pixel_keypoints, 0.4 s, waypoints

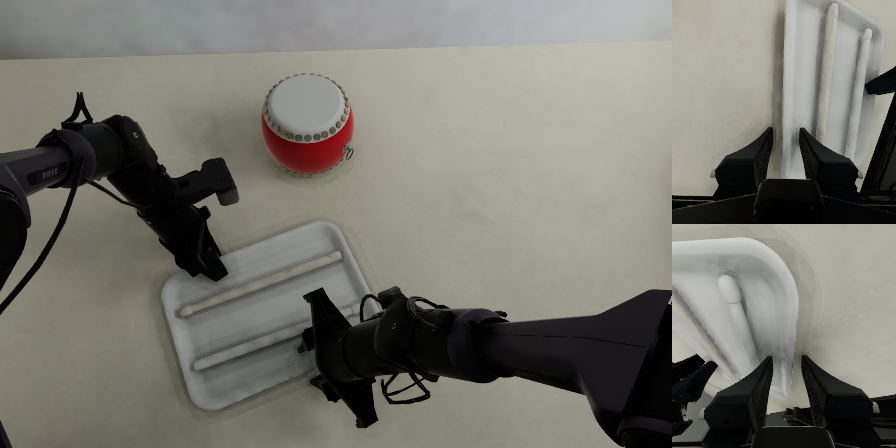R -26 176 680, -45 31 83, 39 91 -13, 36. L -170 53 748, 39 64 66, 37 55 -75, 35. Camera 706, 0 -47 -88

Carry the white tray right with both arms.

R525690506476694502482716509 L328473501381564517378552483
